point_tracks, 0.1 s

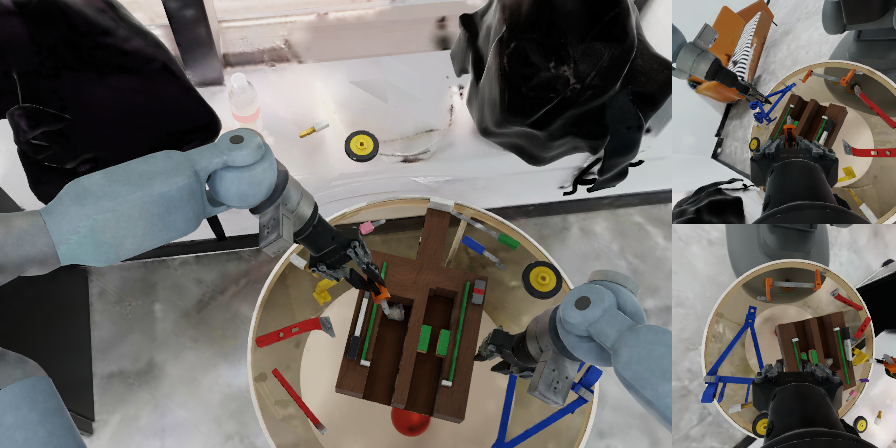R 233 216 1046, -25 34 91, -86 -50 -5, 31. L 63 96 1038, 64 57 52, -77 48 42, 20. Camera 1232, 0 -40 -92
0: (525.2, 350.4, 0.937)
1: (499.8, 371.3, 1.048)
2: (472.0, 355.2, 1.045)
10: (326.5, 243.4, 0.976)
11: (366.6, 292.1, 1.047)
12: (387.2, 280.7, 1.030)

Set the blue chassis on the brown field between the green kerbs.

0: (526.6, 358.2, 0.944)
1: (511.4, 379.8, 1.053)
2: (482.1, 366.7, 1.055)
10: (326.5, 243.5, 0.976)
11: (371.7, 289.2, 1.042)
12: (382.0, 283.5, 1.034)
